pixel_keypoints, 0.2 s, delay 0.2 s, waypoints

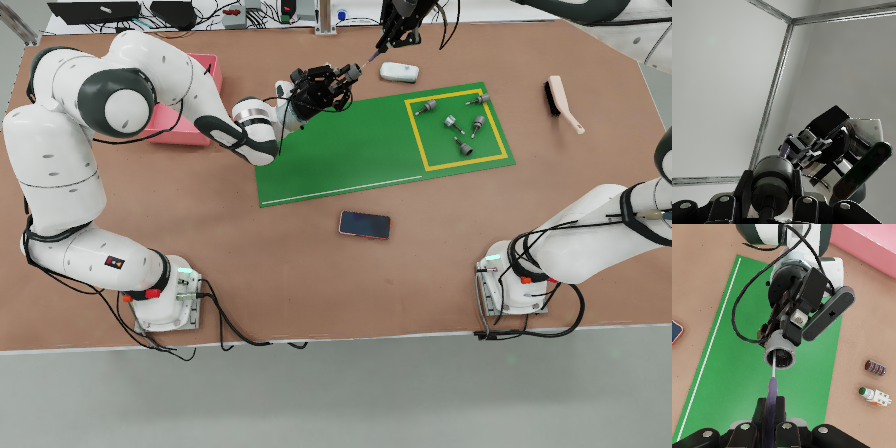R 108 -409 749, -42 30 85, -42 -90 11, 10. L 35 -375 819, 79 -31 -53, -61 -47 -64, 32. Camera 1018, 1 -31 -95

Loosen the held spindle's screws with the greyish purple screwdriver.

R583172495551242500547231496 L481313498515272510519282482
